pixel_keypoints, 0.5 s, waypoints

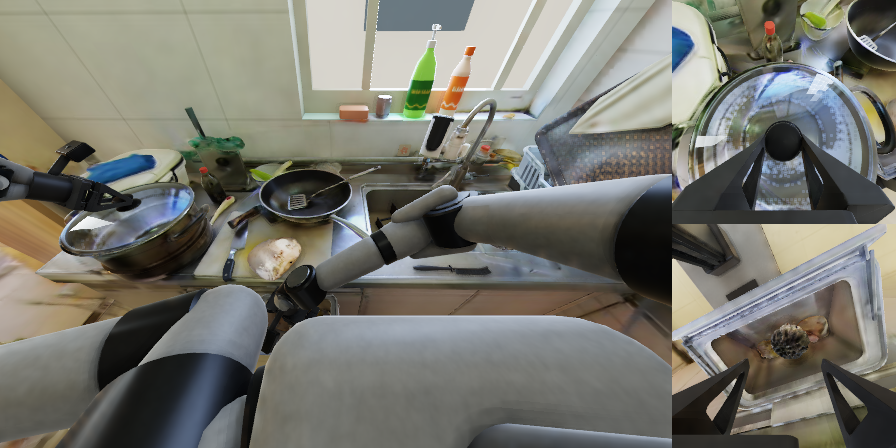R -118 266 538, -1 72 70, -90 -31 30, 89. L -559 -64 487, 23 9 97, 94 25 -24, 42. Base. Camera 501, 0 -70 -72

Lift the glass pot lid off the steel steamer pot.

R452611498477653496442625500 L205444500293467502279461498 B500500500
